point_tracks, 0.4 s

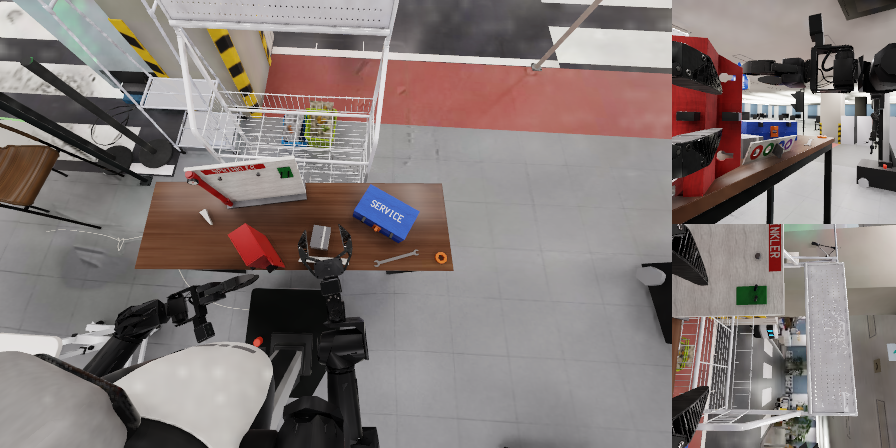R -44 -6 631, -18 -95 24, 98 -17 5, 98. L -269 173 686, 93 -37 8, 2 27 96, 37. Camera 854, 0 -26 -97
0: (328.1, 261.9, 0.602)
1: (302.0, 225.4, 0.628)
2: (340.7, 218.7, 0.634)
10: (217.9, 291.2, 0.676)
11: (257.0, 277.0, 0.713)
12: (250.0, 276.6, 0.658)

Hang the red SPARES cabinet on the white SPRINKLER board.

10: (219.7, 289.5, 0.682)
11: (258.4, 275.7, 0.720)
12: (252.0, 275.3, 0.666)
